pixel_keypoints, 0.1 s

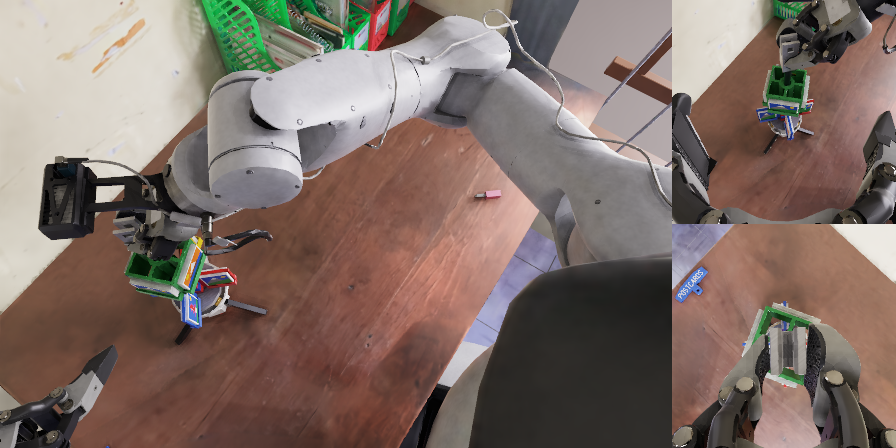R -240 14 538, -70 36 62, -15 -92 36, 26. L -255 105 388, 6 -70 71, 100 3 -5, 113. Camera 903, 0 -36 -93

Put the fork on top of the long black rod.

R352465501303533509303511491 L129888499286685499140674500
